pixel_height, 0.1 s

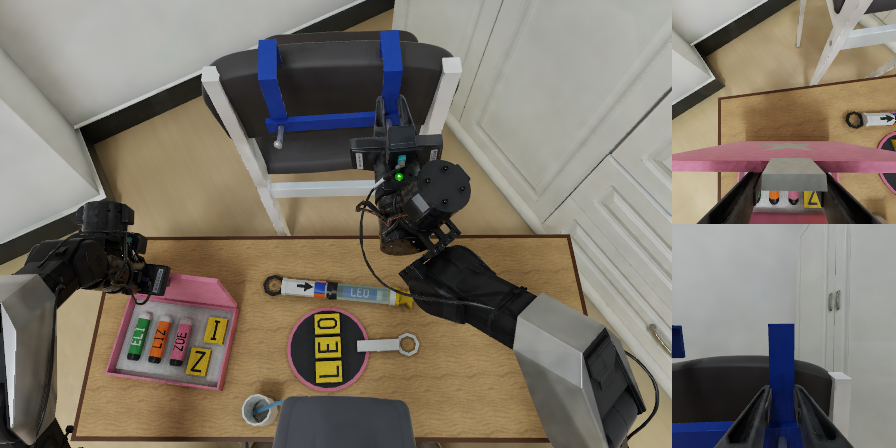R 61 483 385, -4 -2 100, 100 -3 4, 22. L -346 789 243, 3 98 21, 99 0 -12, 44. Camera 1276, -2 91 41, 100 2 0

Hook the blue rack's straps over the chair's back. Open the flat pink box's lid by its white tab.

R391105793500500500485 L155275488500500500501
